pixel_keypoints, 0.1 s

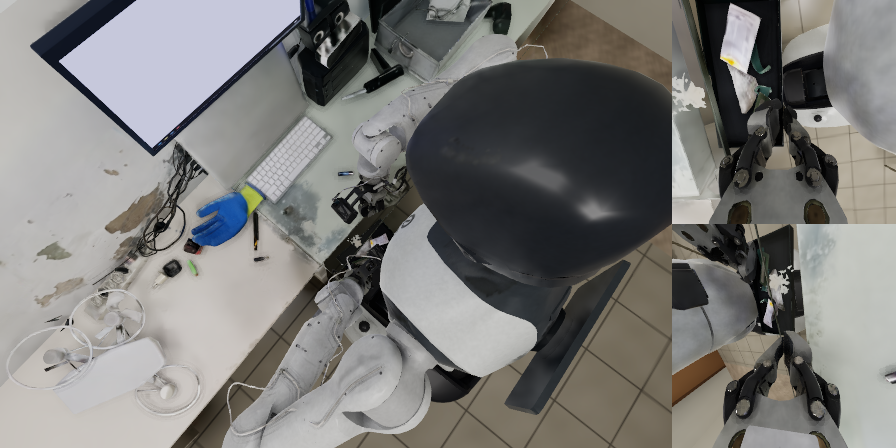R 98 -29 942, 2 64 76, -56 -62 54, 0. L 95 142 998, 37 -22 90, 65 75 -9, 2. Camera 983, 0 -22 -98

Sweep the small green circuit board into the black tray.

R541432498539480500535474500 L518592500532571500530567500
